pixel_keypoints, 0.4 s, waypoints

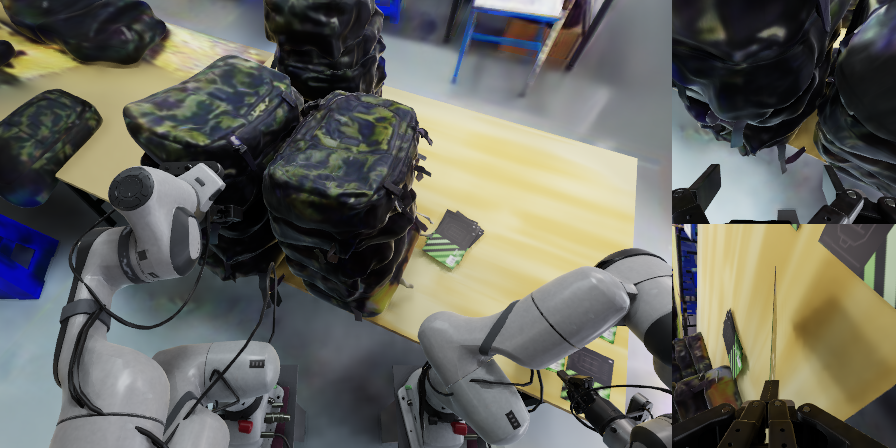R 642 428 1018, -17 -37 91, 10 92 39, 2. L -286 -15 871, 4 10 99, 100 -2 -4, 88. Camera 1250, -1 -53 -85

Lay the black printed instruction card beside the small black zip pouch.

R754789547721735544721740540 L362481500406490500360492500
